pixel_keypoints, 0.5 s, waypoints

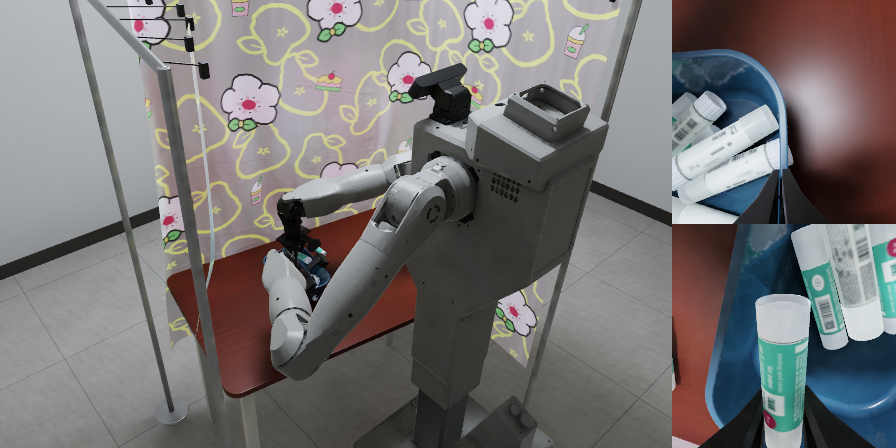R -136 103 2042, 7 76 65, -62 54 -56, 22. L -79 208 1901, 40 45 80, 50 62 -60, 3. Camera 1307, 0 -83 -56

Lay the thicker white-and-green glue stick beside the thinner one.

R478470537485504534478512539 L459575500476598501475595498
